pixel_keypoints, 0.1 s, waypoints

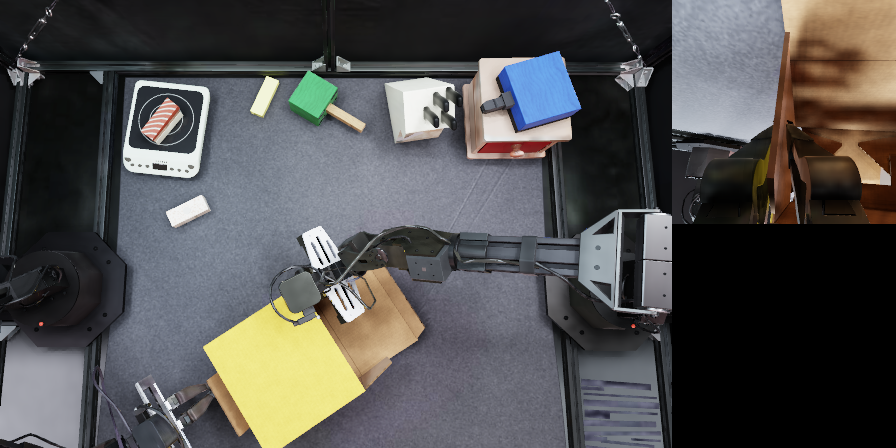R -66 113 782, -61 36 70, 47 88 -5, 3. L -199 271 772, 74 -40 55, -54 -83 12, 0. Camera 857, 0 -14 -99

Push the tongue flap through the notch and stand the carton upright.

R505570508460594507465607507 L324795499387719500393734500
